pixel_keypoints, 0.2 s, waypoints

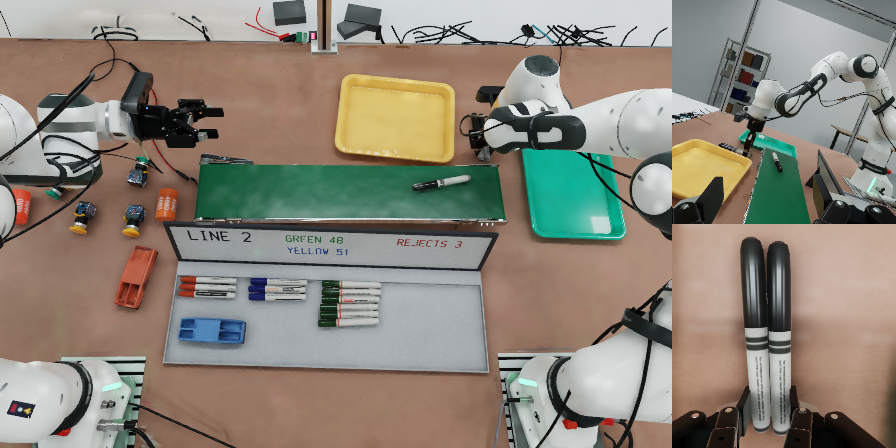R 416 -205 1235, -3 34 94, 100 1 2, 34. L -255 -221 959, 100 0 3, 2 76 -65, 76. Camera 1092, 3 -34 -94

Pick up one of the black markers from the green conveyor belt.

R663358498643392499650393498 L329349500381371498387329502
